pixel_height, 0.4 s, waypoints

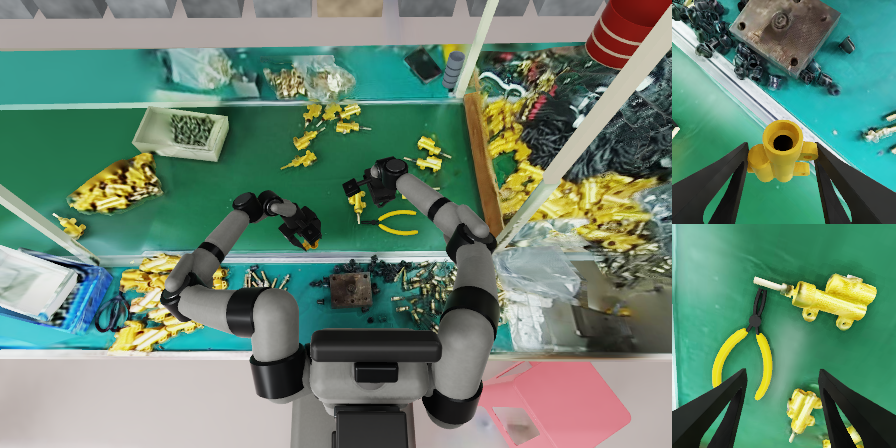R 116 1100 667, -1 100 -1, -29 1 96, 59. L -84 1091 512, 41 86 -30, -75 13 -65, 54. Camera 1196, -1 89 46, 100 1 0

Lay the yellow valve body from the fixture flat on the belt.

R383196095499535511503 L303232104519507512459
